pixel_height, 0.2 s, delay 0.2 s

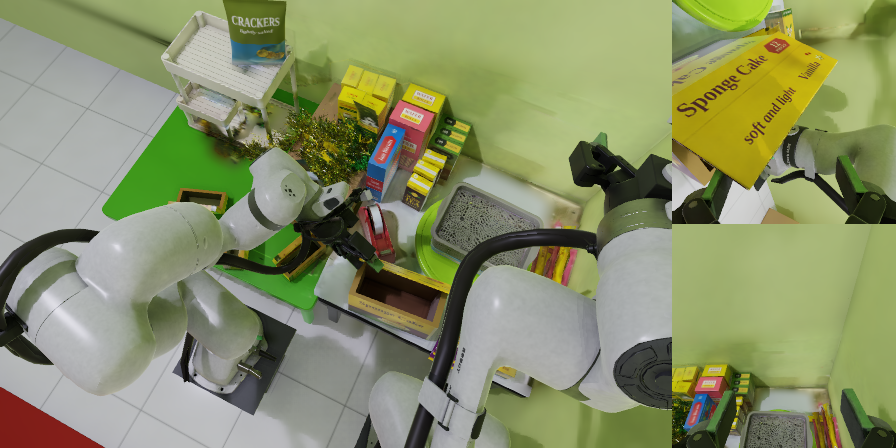R 379 498 305, 39 42 82, 90 0 -43, 91. L 79 986 305, 67 52 -53, 40 -85 -34, 91. Camera 1239, 0 92 39, 100 0 0

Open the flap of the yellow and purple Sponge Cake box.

R636153742 L383255264514471509500
